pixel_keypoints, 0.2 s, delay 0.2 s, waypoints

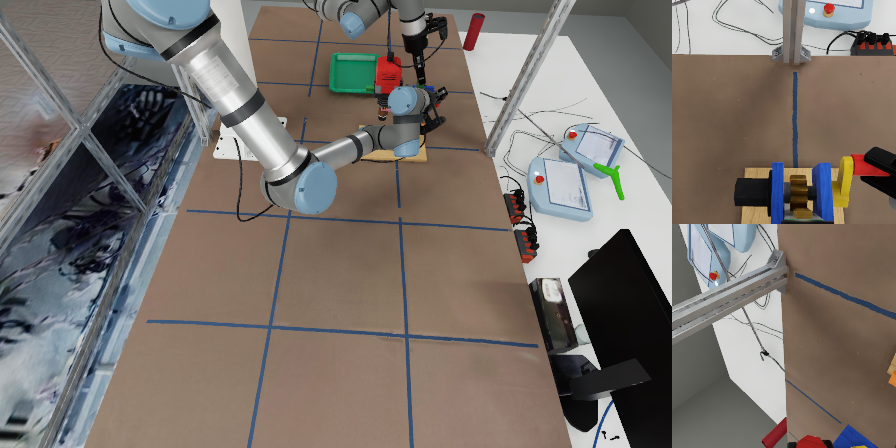R 346 -422 1193, 54 -27 80, -71 36 60, 19. L 298 -508 1196, 33 55 77, -6 82 -57, 35. Camera 1005, 1 -57 -82

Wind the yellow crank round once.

R581311487597310493591315483 L580234499586286508584280491
